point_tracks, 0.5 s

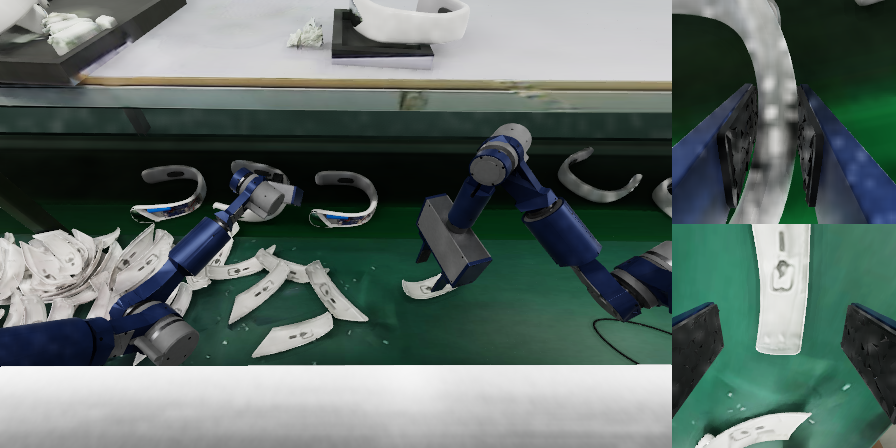R 209 108 646, -2 61 79, 28 76 -58, 66. L -158 -82 878, 9 1 100, 98 19 -9, 19. Base. Head 0 51. Camera 676, 0 -62 -78
0: (447.4, 242.3, 0.551)
1: (421.4, 256.6, 0.671)
2: (439.5, 290.0, 0.621)
10: (271.2, 192.0, 0.758)
11: (289.9, 198.1, 0.876)
12: (277.5, 195.7, 0.880)
base: (0.000, 0.000, 0.000)
head: (0.000, 0.899)

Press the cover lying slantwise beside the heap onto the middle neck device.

0: (443.2, 249.9, 0.578)
1: (420.8, 264.1, 0.697)
2: (437.0, 296.5, 0.643)
10: (273.5, 195.6, 0.782)
11: (288.1, 202.4, 0.900)
12: (281.9, 201.2, 0.902)
